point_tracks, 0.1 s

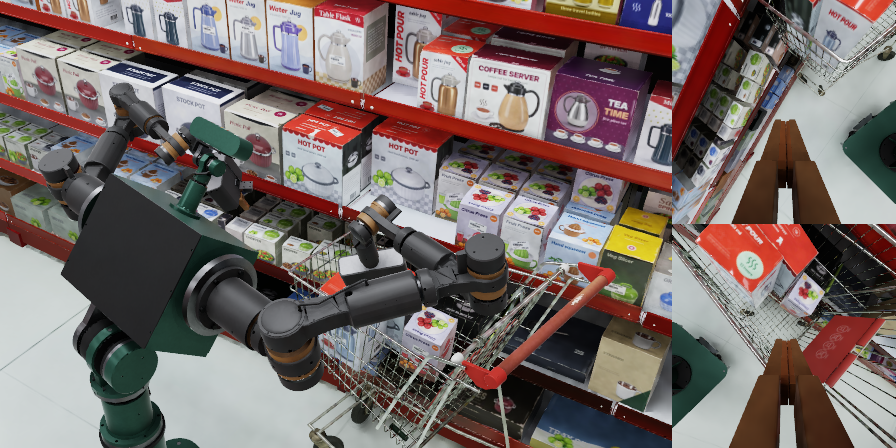R 106 151 1728, 21 49 85, 97 -18 -14, 0. L -246 -50 2022, 42 60 68, 1 75 -67, 0. Base. Head 0 39. Camera 1237, 0 -83 -56
0: (373.0, 266.7, 1.626)
1: (377.5, 290.2, 1.729)
2: (386.0, 288.7, 1.726)
10: (221.6, 176.8, 1.940)
11: (244.7, 208.1, 2.015)
12: (245.2, 202.7, 2.029)
base: (0.000, 0.000, 0.000)
head: (0.000, 0.675)

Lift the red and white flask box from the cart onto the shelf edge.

0: (373.0, 266.6, 1.626)
1: (377.5, 290.1, 1.729)
2: (386.0, 288.6, 1.726)
10: (221.6, 176.8, 1.940)
11: (244.7, 208.1, 2.015)
12: (245.2, 202.7, 2.028)
base: (0.009, -0.005, 0.012)
head: (0.000, 0.676)
